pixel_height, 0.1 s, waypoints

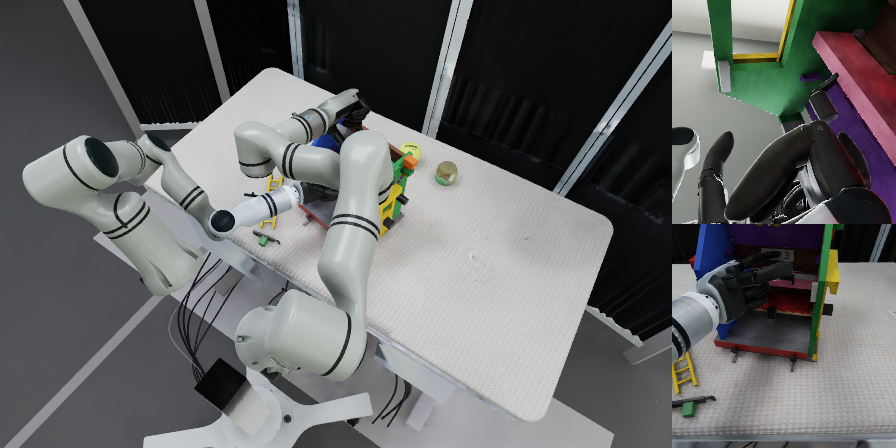R 51 698 685, 37 92 -9, 25 0 97, 34, tips -17 95 113, -33 124 135, -29 87 77, -41 86 60, -60 81 54. L 35 783 633, 80 -55 -23, 40 22 89, 96, tips 24 71 132, 41 154 140, 36 84 80, 48 85 63, 64 81 53. Camera 976, 0 83 55, 100 0 0

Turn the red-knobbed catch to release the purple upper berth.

R358139278500500500466t502503495i501493498m500500500 L351182193500500500506t500501500i500499500l500500500
